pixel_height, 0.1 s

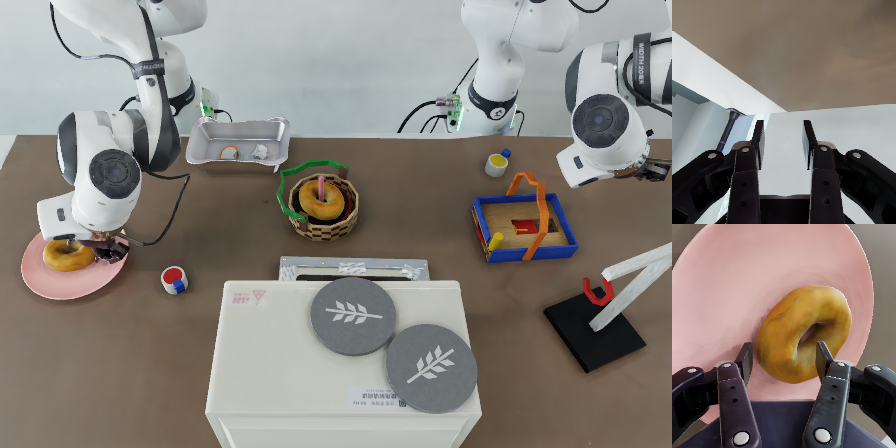R -459 856 563, -47 87 18, -81 -50 31, 54. L 574 710 662, 60 70 39, -73 26 63, 34. Camera 887, 2 80 59, 100 -3 0

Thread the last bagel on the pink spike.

R087250024500501500496 L631171177500500500499
